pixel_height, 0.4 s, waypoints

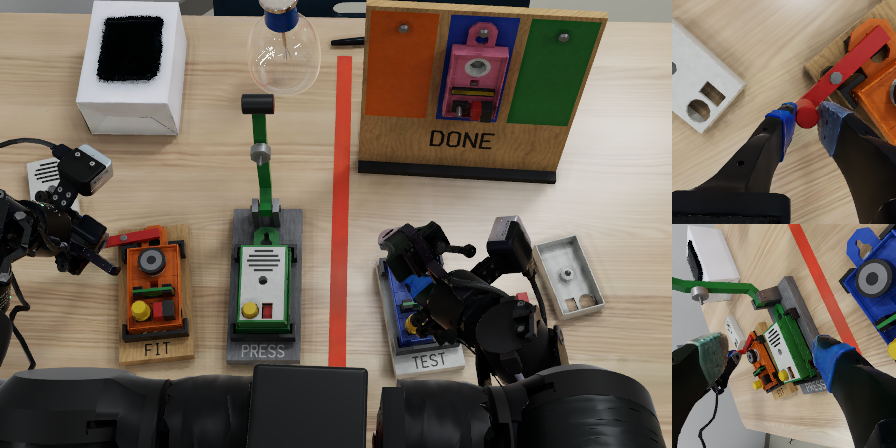R 66 861 364, -46 59 66, 46 80 -40, 54. L -282 959 430, 23 91 34, 83 0 -55, 14. Camera 1012, 0 91 42, 100 0 0

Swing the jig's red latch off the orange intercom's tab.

R399257151499500500501 L096243054501467500486
